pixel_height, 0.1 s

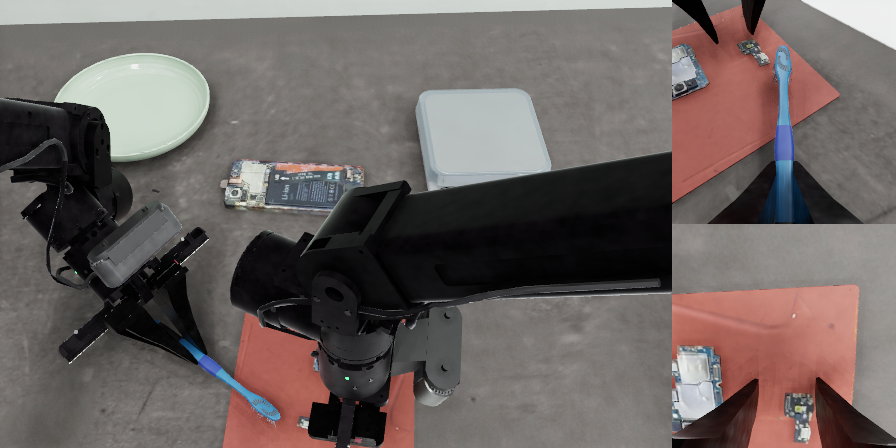R 13 592 263, 1 100 1, -15 2 -99, 33. L -137 582 319, 64 58 -49, -63 3 -78, 10. Camera 612, 0 78 63, 100 0 0

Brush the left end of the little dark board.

R339413027498500506501 L191351033497500499490
